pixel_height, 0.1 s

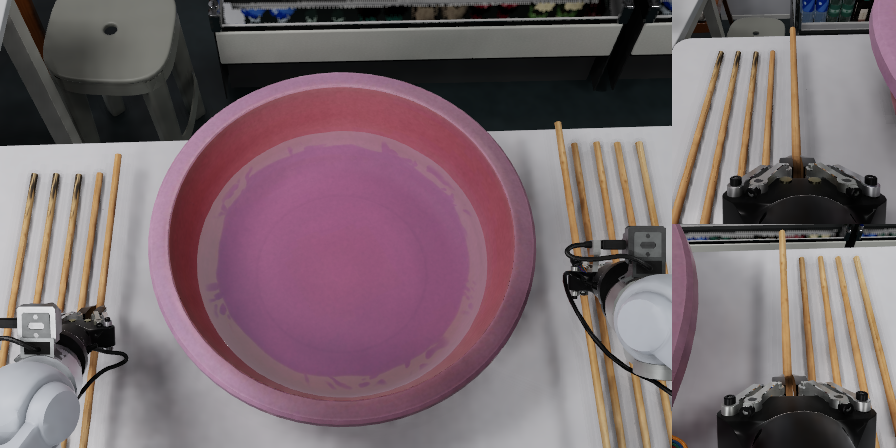R 332 1096 490, -2 85 52, 100 1 2, 9. L -316 1105 436, 0 77 64, 100 -1 1, 8. Camera 1150, 0 89 45, 100 0 0

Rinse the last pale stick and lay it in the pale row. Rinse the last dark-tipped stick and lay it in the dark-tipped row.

R577282025498500499491 L101321018499500501492
